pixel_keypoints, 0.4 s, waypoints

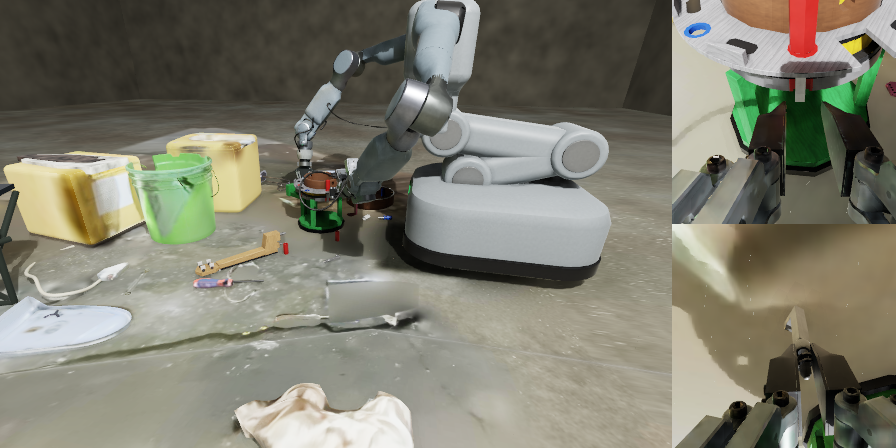R -155 -153 1668, -2 99 15, 100 3 -7, 10. L -14 -108 1316, -34 6 94, 93 -12 35, 20. Camera 603, 0 -92 -40

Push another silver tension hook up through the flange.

R471415499468451501471452499 L508451500503457502491459499
